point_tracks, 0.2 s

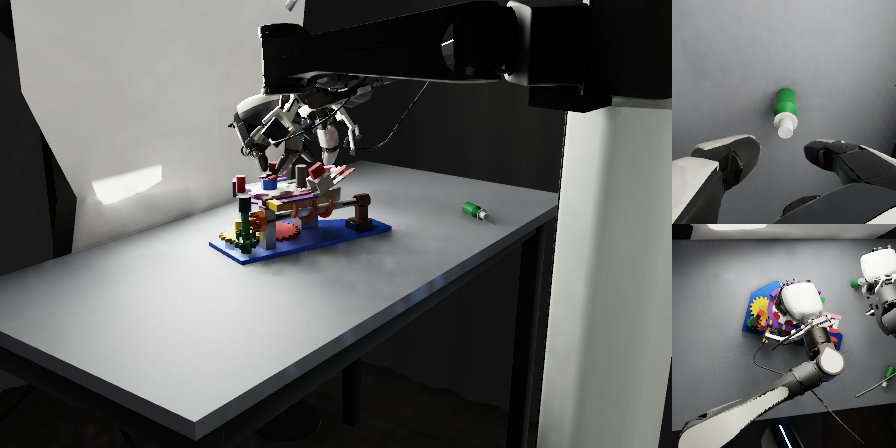R -38 -144 1714, 13 89 43, -75 -20 63, 32, tips -12 -101 80, -12 -43 86, -23 -74 14, -41 -74 7, -58 -73 -5. L -120 -104 1472, 3 89 45, -92 -15 36, 16, tips 13 -92 77, 14 -50 76, 18 -72 14, 35 -73 4, 53 -71 -3. Camera 492, 0 -95 -31
0: (311.0, 105.7, 1.662)
1: (327.6, 159.9, 1.697)
2: (309.9, 156.5, 1.730)
3: (-0.012, -0.101, 0.080)
4: (-0.012, -0.043, 0.086)
5: (-0.023, -0.074, 0.014)
6: (-0.041, -0.074, 0.007)
7: (-0.058, -0.073, -0.005)
10: (267.4, 107.8, 1.418)
11: (263.5, 167.8, 1.478)
12: (280.5, 170.1, 1.465)
13: (0.013, -0.092, 0.077)
14: (0.014, -0.050, 0.076)
15: (0.018, -0.072, 0.014)
16: (0.035, -0.073, 0.004)
17: (0.053, -0.071, -0.003)

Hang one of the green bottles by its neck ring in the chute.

0: (311.0, 105.6, 1.662)
1: (328.6, 160.0, 1.696)
2: (308.9, 156.2, 1.732)
3: (-0.012, -0.100, 0.080)
10: (269.1, 106.3, 1.422)
11: (263.9, 165.2, 1.487)
12: (284.3, 168.3, 1.471)
13: (0.013, -0.093, 0.077)
14: (0.014, -0.051, 0.076)
